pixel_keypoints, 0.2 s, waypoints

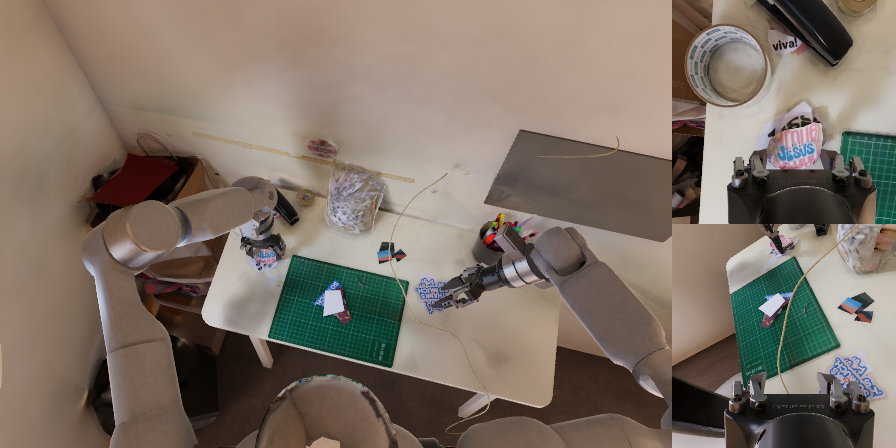R 230 160 1291, -65 36 67, 46 -52 72, 61. L -176 83 1456, 0 45 90, 99 12 -6, 62. Camera 1362, 1 -44 -90

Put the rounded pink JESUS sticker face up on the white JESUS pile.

R647584500597625498610589502 L425519501443551501417546500
